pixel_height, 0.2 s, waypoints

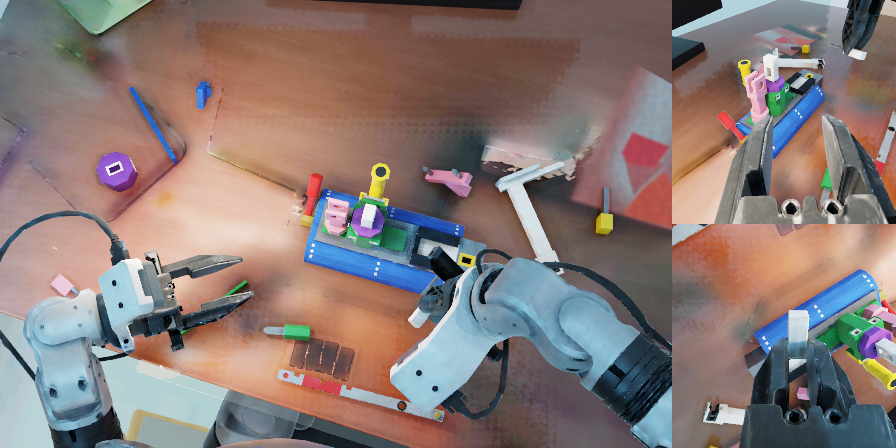R 94 831 107, -36 93 8, -70 -32 64, 12. L -97 806 132, 94 15 32, 33 -5 -94, 32. Camera 961, 0 97 23, 100 0 0

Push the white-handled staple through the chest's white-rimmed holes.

R394306105500474475488 L237279156500500500500
